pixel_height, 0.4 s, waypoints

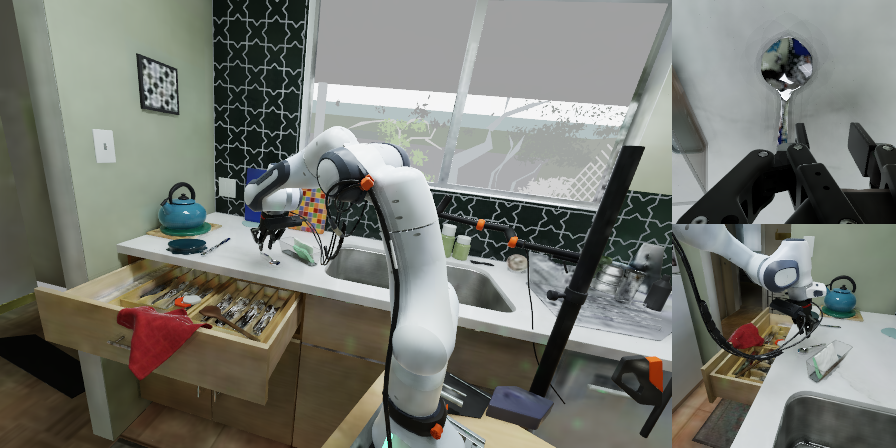R -238 413 1001, -16 97 19, -77 0 -64, 36. Camera 484, 3 27 96, 99 -11 0

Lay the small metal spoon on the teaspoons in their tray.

R270244074499503499501
